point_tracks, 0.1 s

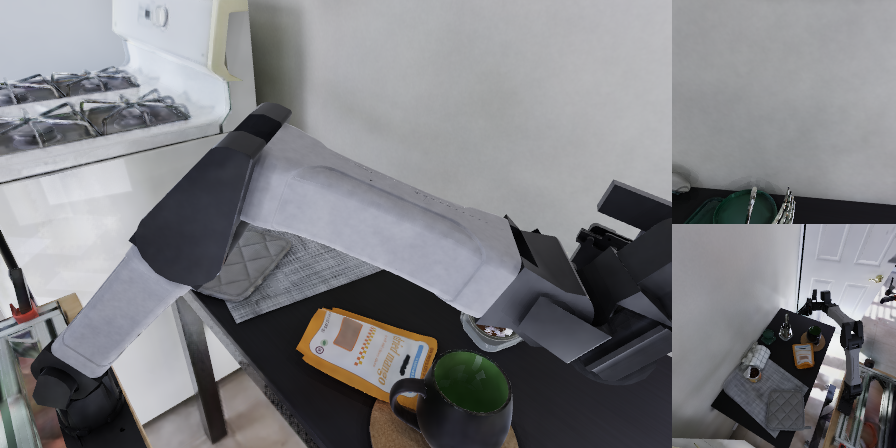R 280 79 475, 50 -25 83, 82 45 -36, 21. Camera 510, 2 -84 -54
0: (577.8, 344.3, 0.376)
1: (562.1, 283.8, 0.482)
2: (598.4, 301.9, 0.467)

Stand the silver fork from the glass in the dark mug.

0: (575.5, 355.1, 0.414)
1: (557.5, 284.2, 0.516)
2: (588.4, 302.1, 0.507)
